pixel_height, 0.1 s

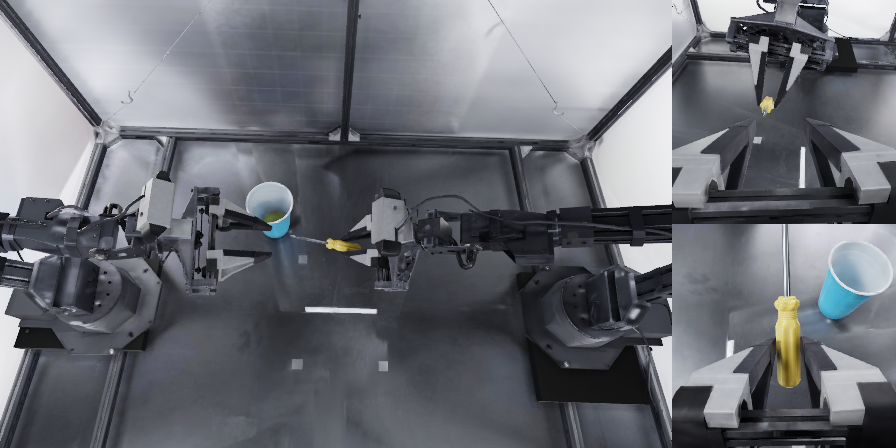R 33 635 251, -79 60 12, 3 -17 99, 18. L -95 553 226, 96 26 8, 9 -1 -100, 37. Camera 839, 2 91 42, 100 -2 0

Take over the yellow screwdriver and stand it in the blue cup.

R343247209499500503487 L266237294501499499499
